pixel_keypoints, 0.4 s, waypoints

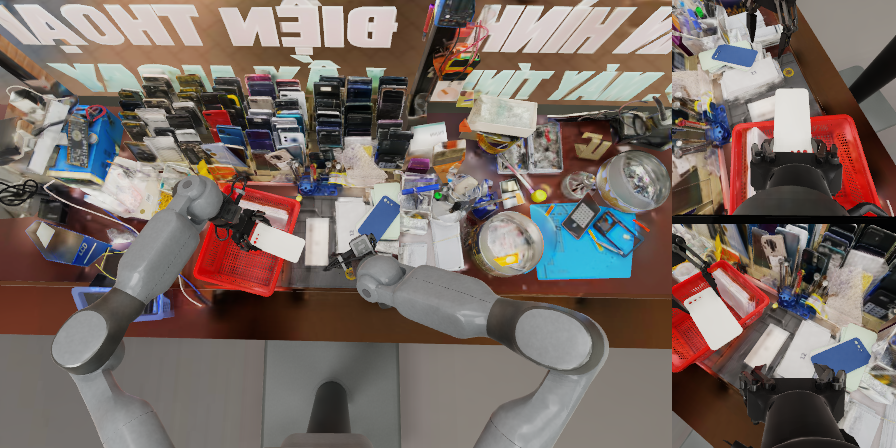R 32 59 1138, -21 -18 96, 86 -51 10, 89. L -200 39 1145, 39 34 85, -36 91 -19, 70. Camera 1275, 0 -20 -98

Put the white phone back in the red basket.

R522547507497531511538524504 L376507507401538510407514503
